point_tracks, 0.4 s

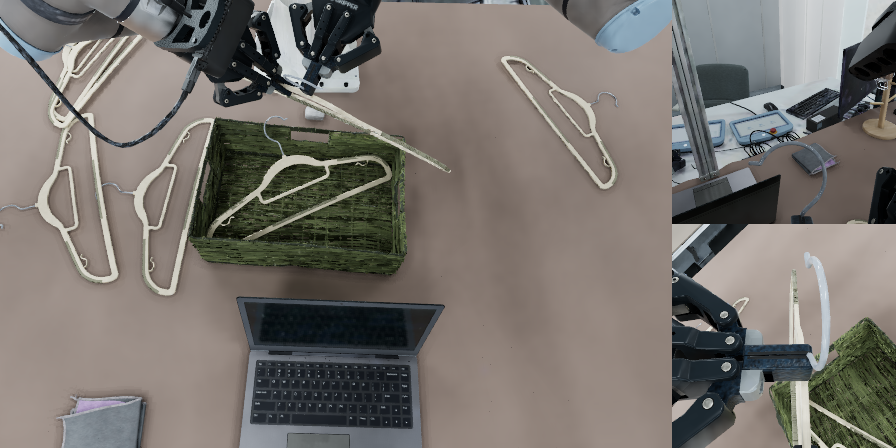R -74 -192 604, 63 23 75, -44 89 10, 6. L -34 -177 547, -44 89 8, -88 -45 18, 3. Camera 824, 5 -42 -91
0: (210.6, 39.4, 0.515)
1: (286.9, 78.0, 0.603)
2: (279.0, 94.9, 0.605)
10: (351.6, -5.2, 0.537)
11: (301.6, 80.2, 0.549)
12: (317.3, 87.3, 0.545)

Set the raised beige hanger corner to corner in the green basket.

0: (211.1, 39.5, 0.515)
1: (286.4, 79.9, 0.604)
2: (280.2, 93.2, 0.605)
10: (351.6, -5.2, 0.537)
11: (290.3, 75.1, 0.552)
12: (328.8, 92.6, 0.543)
